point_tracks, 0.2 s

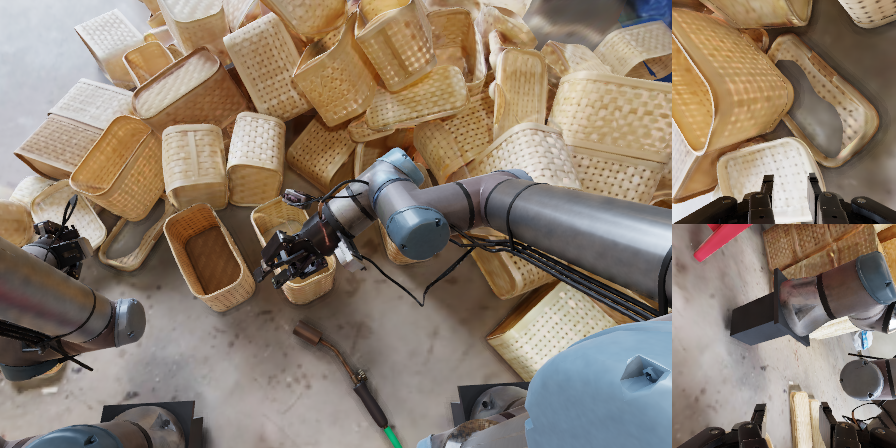R -122 97 659, -76 61 22, -52 -36 -77, 46. L -592 44 819, -27 -18 95, 27 93 26, 30. Camera 956, 2 -42 -91
0: (318.6, 238.0, 0.632)
1: (280.4, 282.0, 0.684)
2: (256.4, 272.9, 0.634)
10: (47.6, 258.0, 0.705)
11: (78.2, 253.6, 0.825)
12: (68.0, 233.4, 0.812)

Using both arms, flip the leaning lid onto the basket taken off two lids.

0: (314.4, 249.0, 0.624)
1: (262.3, 288.9, 0.654)
2: (243.5, 273.1, 0.603)
10: (75.0, 275.0, 0.772)
11: (93.8, 264.7, 0.888)
12: (78.0, 249.4, 0.867)
